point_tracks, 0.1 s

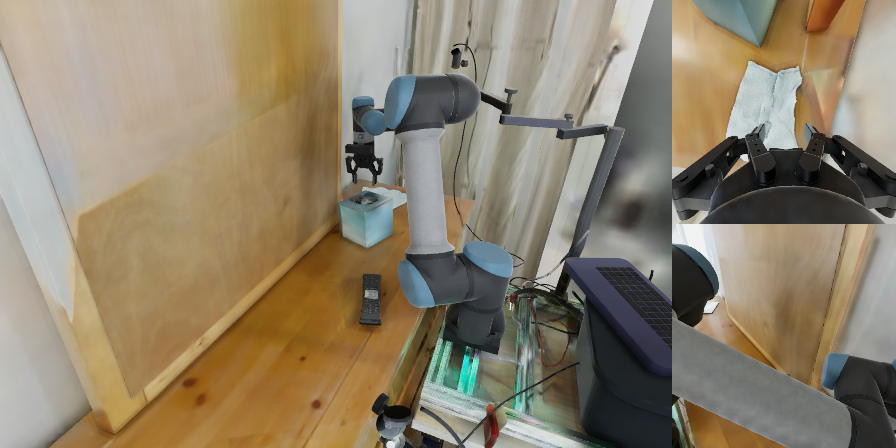R 107 -160 1561, 5 88 46, -94 -11 31, 62. Camera 704, 0 -87 -49
0: (364.1, 149.8, 1.505)
1: (375.5, 181.8, 1.548)
2: (354.3, 180.2, 1.574)

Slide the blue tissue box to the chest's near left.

0: (369.3, 145.2, 1.466)
1: (380.9, 178.7, 1.501)
2: (360.2, 176.2, 1.538)
